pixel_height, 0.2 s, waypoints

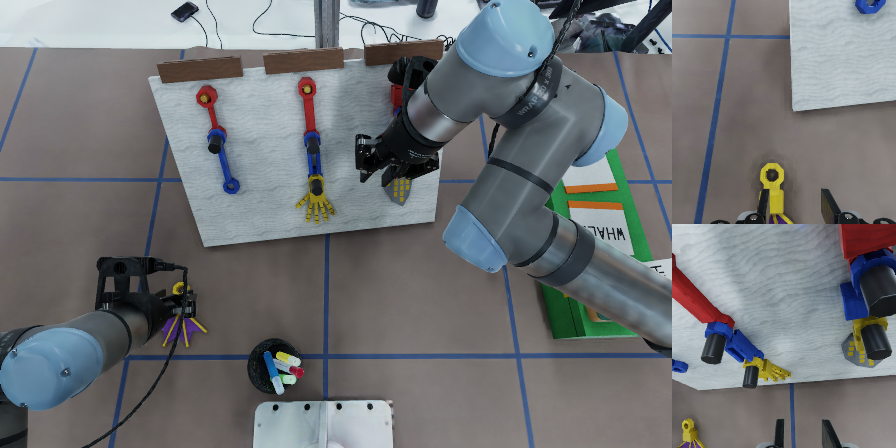R 75 553 289, -30 95 1, 95 30 -4, 35. L -287 696 111, 1 92 39, 100 -2 1, 47. Camera 797, 1 94 35, 100 -2 0

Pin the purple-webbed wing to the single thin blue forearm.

R430198204481483480505 L164324077480502501506
